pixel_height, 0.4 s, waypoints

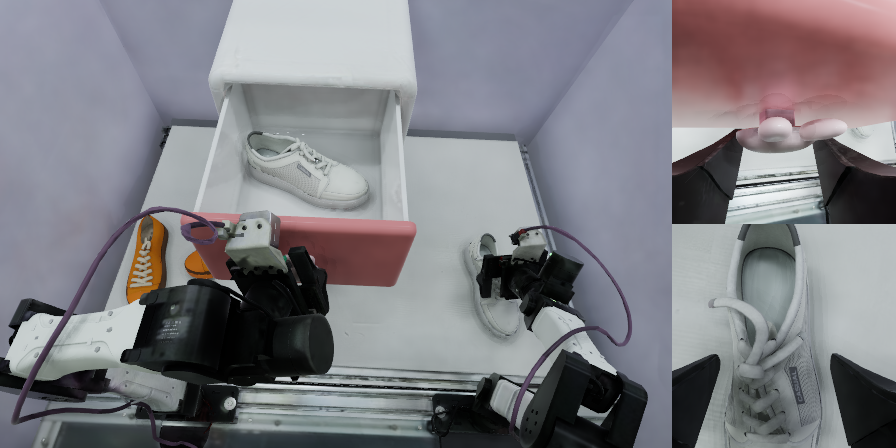R 401 829 369, -8 62 78, 99 -1 11, 89. L -38 521 230, 24 42 88, 92 -38 -7, 56. Camera 894, 2 85 52, 100 -2 0

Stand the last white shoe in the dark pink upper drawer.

R494283046492501505426 L302275373500500500494
